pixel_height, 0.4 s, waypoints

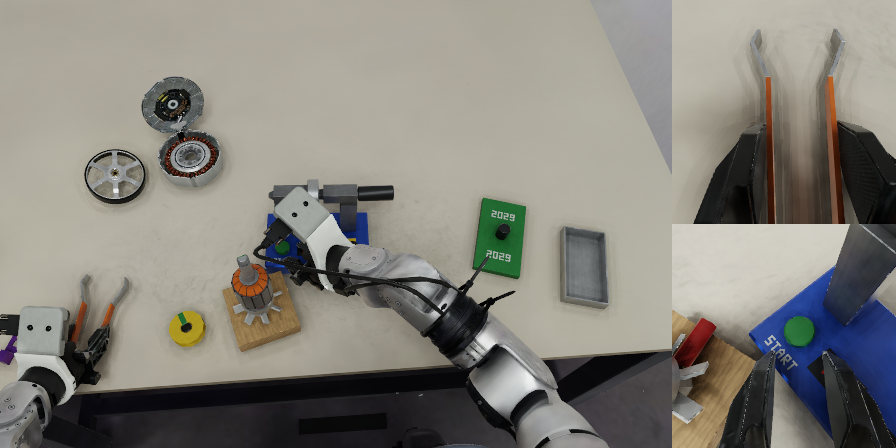R -55 647 324, -61 64 48, 63 3 77, 29. L -320 668 226, 6 59 80, 100 1 -8, 38. Camera 687, 0 87 50, 100 0 0

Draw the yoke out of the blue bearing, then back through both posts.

R336253080472515542509 L120266108487524534497
